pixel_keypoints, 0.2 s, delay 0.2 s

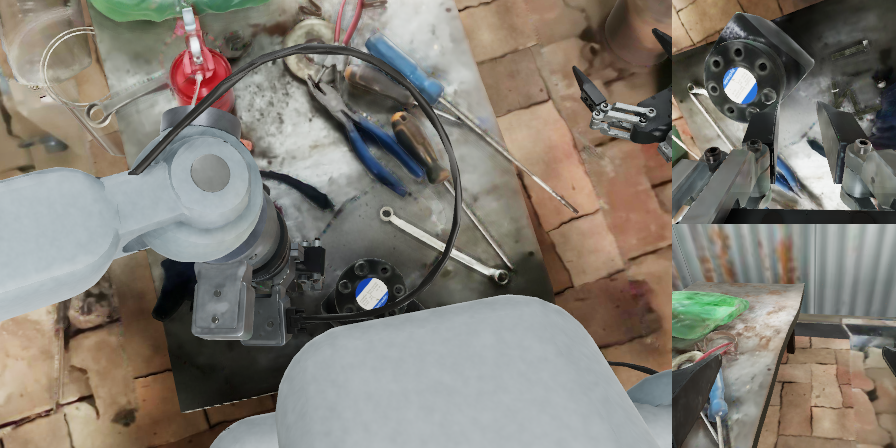R 306 -193 922, -43 -77 47, 90 -43 11, 101. L -31 65 864, 24 29 93, -97 3 24, 24. Camera 1072, 0 -25 -97

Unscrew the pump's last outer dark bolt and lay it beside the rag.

L495542510481567512522599515
